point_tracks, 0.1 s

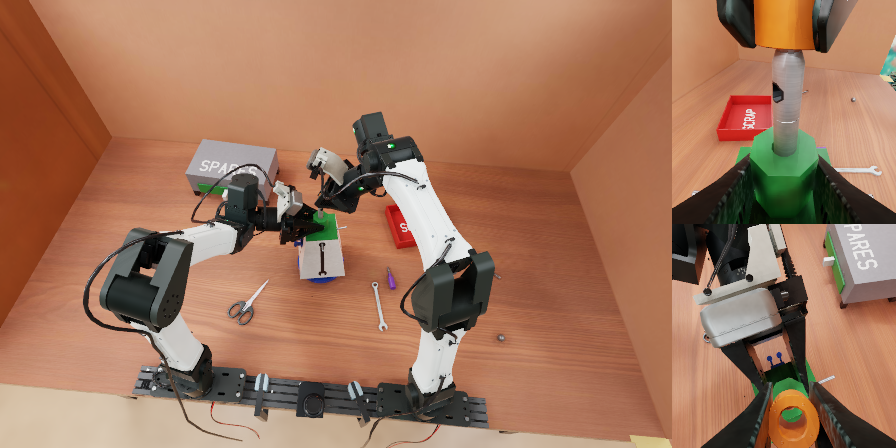R -31 -54 800, -69 28 67, 26 -76 59, 24. L -41 -6 865, 98 3 22, 10 81 -57, 34. Camera 920, 2 -55 -83
0: (362.0, 179.6, 0.719)
1: (318.7, 206.7, 0.787)
2: (324.5, 192.2, 0.813)
10: (267.0, 219.6, 0.838)
11: (319.5, 230.7, 0.849)
12: (317.8, 212.3, 0.880)

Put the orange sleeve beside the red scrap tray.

0: (396.8, 196.6, 0.752)
1: (353.8, 215.9, 0.830)
2: (358.4, 204.8, 0.848)
10: (265.1, 219.1, 0.839)
11: (317.3, 227.2, 0.856)
12: (315.7, 212.8, 0.879)
